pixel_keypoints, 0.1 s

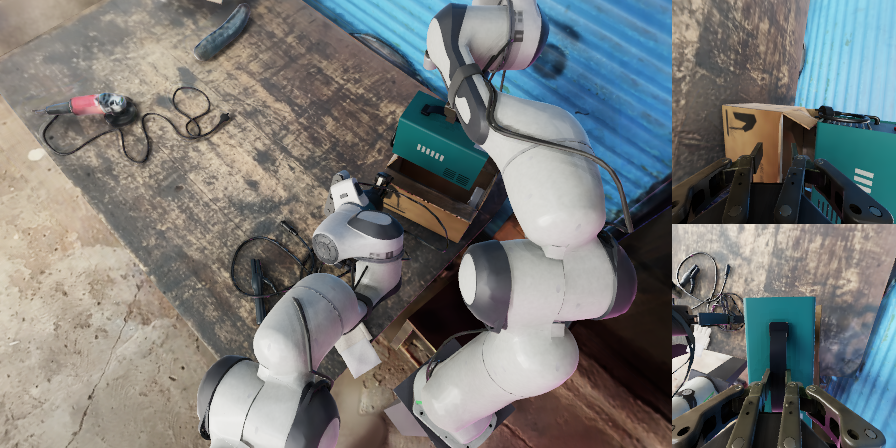R 271 -253 971, -2 44 90, 53 -76 38, 23. L 133 -101 1119, 45 -44 78, 24 -78 -58, 42. Camera 1222, 0 -44 -90

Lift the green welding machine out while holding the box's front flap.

R603267501589331505593323496 L521484460544440463534472467
